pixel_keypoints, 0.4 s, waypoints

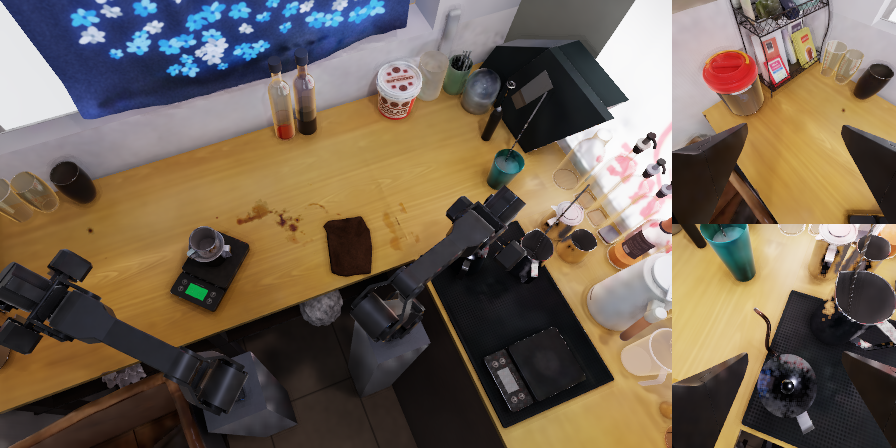R 360 23 1085, 42 4 91, 65 69 -33, 86. L -573 137 878, -72 -1 70, 40 -82 40, 86. Camera 1143, 0 -43 -90

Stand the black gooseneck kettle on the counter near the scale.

R632520495616507499651552500 L221619500
